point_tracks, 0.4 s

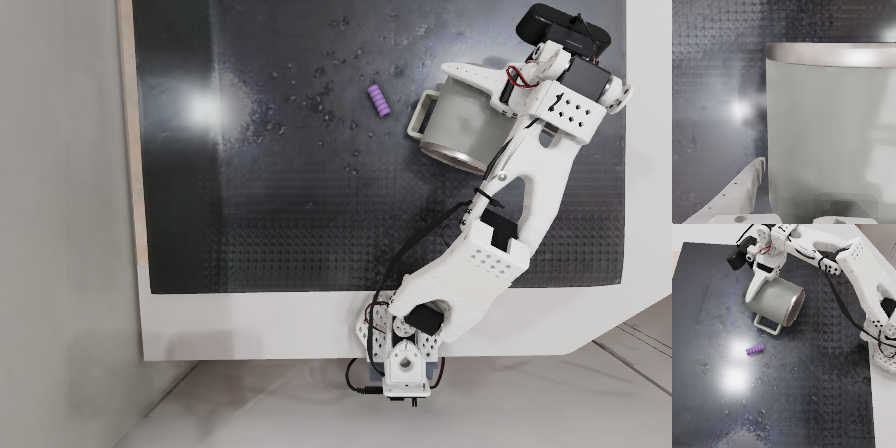R 197 -131 498, 7 -11 99, -92 -39 3, 105. Camera 563, -8 8 -99
0: (556.1, 85.5, 0.379)
1: (563.3, 128.6, 0.497)
2: (459.5, 86.1, 0.500)

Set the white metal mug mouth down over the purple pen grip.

0: (553.3, 84.0, 0.377)
1: (538.0, 114.8, 0.495)
2: (482.3, 93.1, 0.497)
